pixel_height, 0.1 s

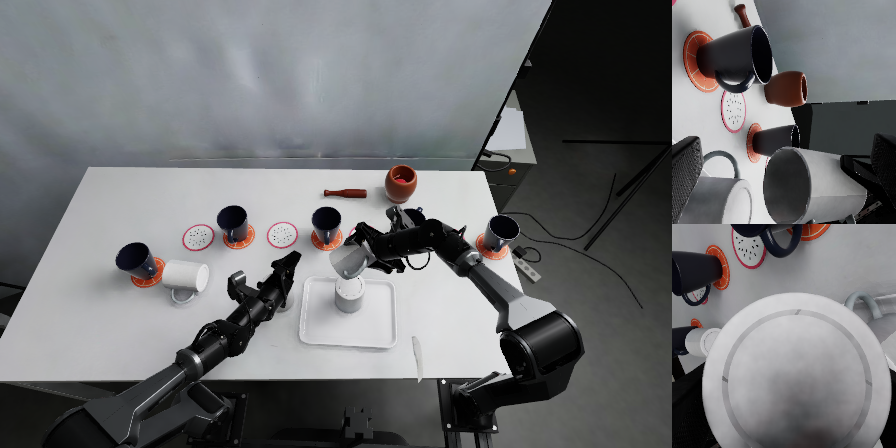R 63 757 416, -64 73 25, 65 68 -33, 79. L -104 757 367, 43 26 87, 24 -96 17, 99. Camera 952, 0 84 55, 100 0 0

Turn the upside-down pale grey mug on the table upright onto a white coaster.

R344247215486505519459 L293278200504498469501
